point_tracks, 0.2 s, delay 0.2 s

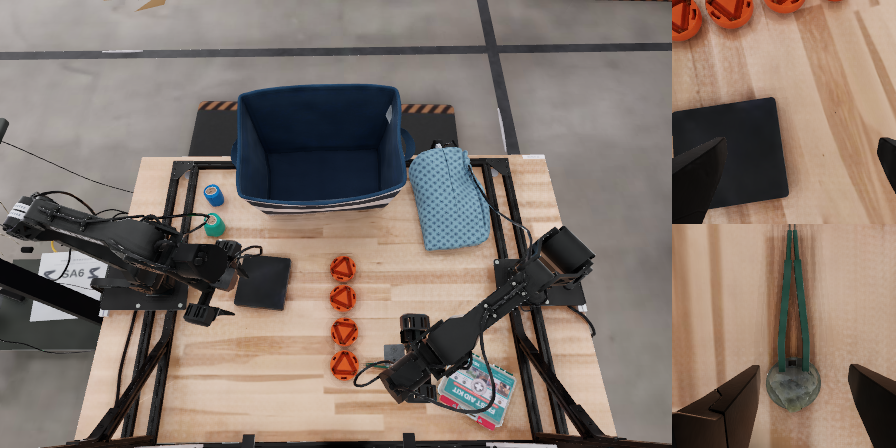R 162 309 920, -16 40 90, 0 -91 41, 47. L -214 151 877, 50 48 71, -27 87 -40, 79. Camera 1037, -1 -42 -91
0: (426.9, 354.5, 0.812)
1: (408.7, 376.1, 0.907)
2: (406.5, 345.1, 0.934)
10: (195.0, 271.6, 0.791)
11: (228.3, 316.0, 0.857)
12: (245.1, 272.8, 0.897)

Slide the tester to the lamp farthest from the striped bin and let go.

0: (441.2, 339.5, 0.772)
1: (420.7, 364.0, 0.866)
2: (417.9, 331.4, 0.894)
10: (195.1, 271.6, 0.791)
11: (228.3, 316.2, 0.857)
12: (245.2, 272.6, 0.897)
